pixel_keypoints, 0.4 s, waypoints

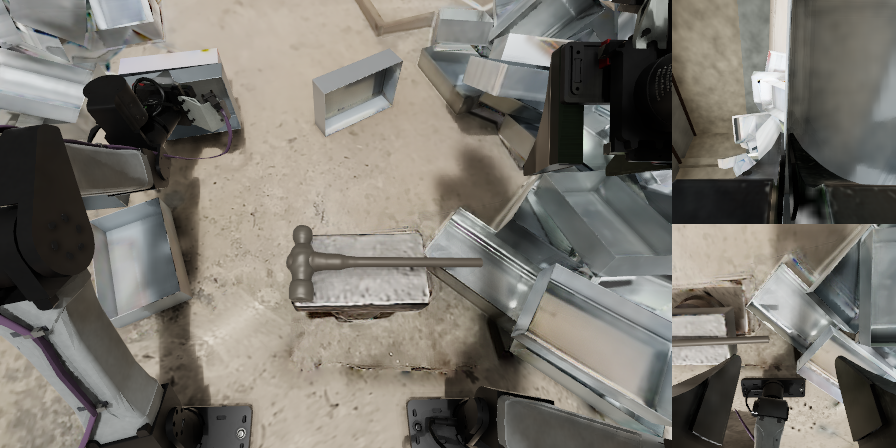R 256 -66 324, -2 -2 100, 100 1 2, 87. L -330 -288 594, 15 -85 51, 4 52 85, 3. Camera 559, 2 -44 -90

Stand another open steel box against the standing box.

R870359500 L305345529332282505328271512
